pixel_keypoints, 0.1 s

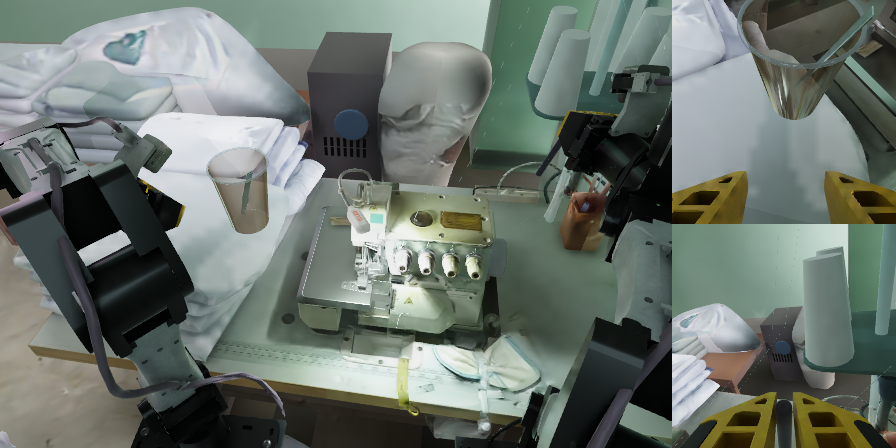R 324 -140 634, -14 -64 75, 98 0 18, 8. L -255 -30 725, 54 2 84, 77 40 -50, 42. Camera 699, -5 -73 -68

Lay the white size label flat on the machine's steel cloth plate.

R799442555751370556764371549 L247468522334482521308458520
